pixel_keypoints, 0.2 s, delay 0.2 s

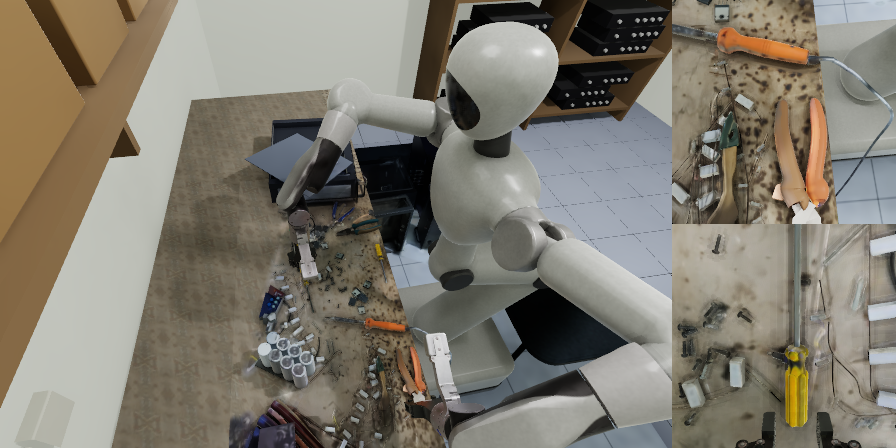R -104 133 1117, 0 70 72, -97 19 -18, 28. L 200 409 801, -6 27 96, 99 -9 9, 48. Camera 990, 0 -66 -75

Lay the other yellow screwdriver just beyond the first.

R464526502475560501461565501 L605785500602762501571769500
